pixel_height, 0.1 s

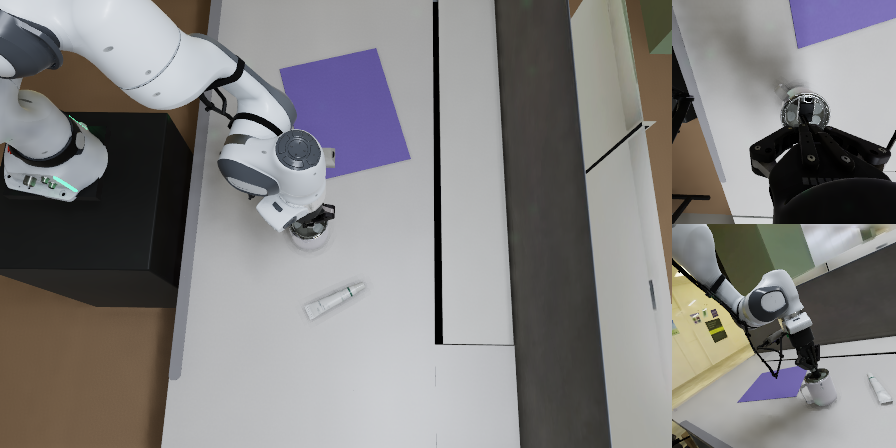R -69 1104 343, -2 100 -1, 100 2 -4, 1. Camera 1210, 0 96 29, 100 0 0

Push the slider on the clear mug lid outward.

R307222099501500498499
